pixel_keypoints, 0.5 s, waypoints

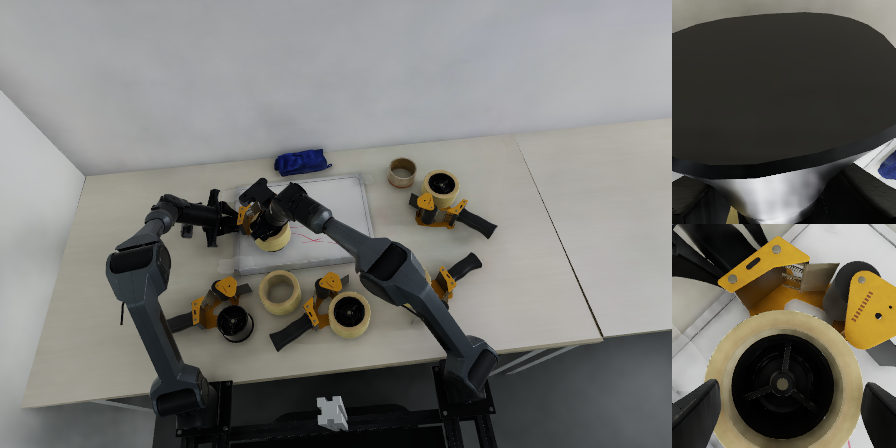R -173 -9 1028, -33 19 92, 65 -66 37, 82. L -296 -3 1120, 60 18 78, -3 -97 24, 46. Camera 1001, -2 -50 -87

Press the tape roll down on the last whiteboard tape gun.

R442481494420518493448476496 L363486500399493495398504505
